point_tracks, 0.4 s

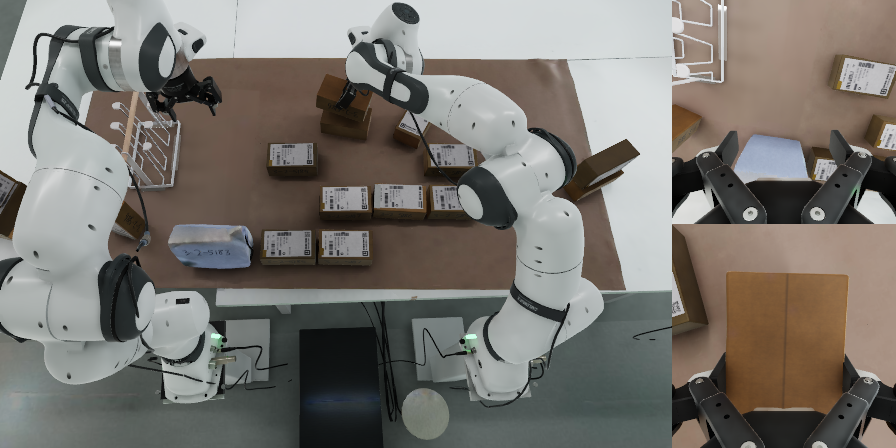R 19 -371 1229, -40 27 88, 29 -87 40, 85. L -329 -252 984, 1 38 93, 99 -16 5, 88. Camera 1135, -1 -37 -93
0: (360.9, 72.1, 1.123)
1: (337.3, 110.1, 1.207)
2: (347.4, 83.2, 1.250)
10: (176.2, 80.6, 0.873)
11: (218.1, 112.8, 0.987)
12: (171.8, 119.5, 0.982)

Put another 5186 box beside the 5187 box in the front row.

0: (379.6, 88.8, 1.077)
1: (345.0, 114.0, 1.154)
2: (356.2, 101.8, 1.189)
10: (184.7, 82.9, 0.875)
11: (231.3, 114.3, 0.979)
12: (186.9, 123.3, 0.988)
